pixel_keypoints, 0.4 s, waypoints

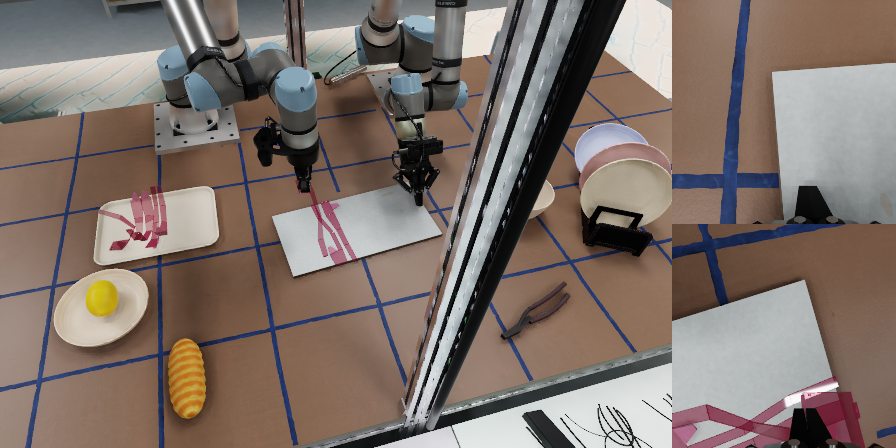R -74 -86 1131, 0 56 83, -4 -83 56, 2. L 221 -58 1251, 14 96 24, -97 18 -17, 0. Camera 918, 0 -67 -75

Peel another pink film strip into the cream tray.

R467395496470449498470442495 L578401500578469499587467501
